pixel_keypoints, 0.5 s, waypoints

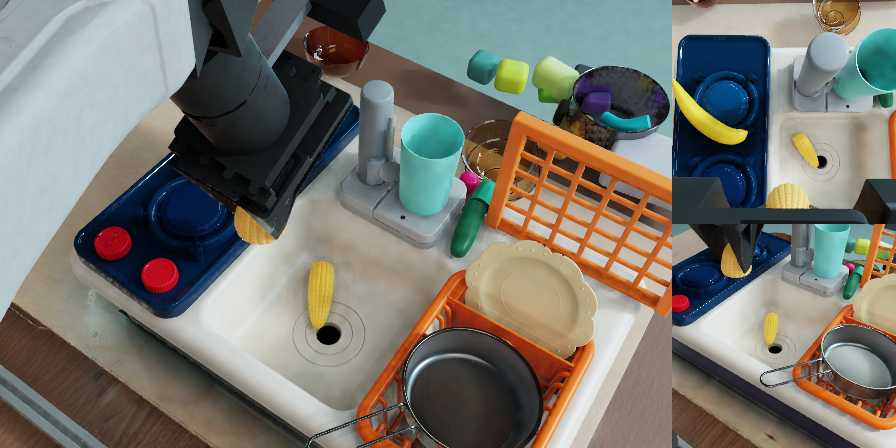R -60 -7 546, 22 29 93, 82 47 -34, 34. Camera 552, 0 -59 -81

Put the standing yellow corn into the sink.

R413537512456598497476619517
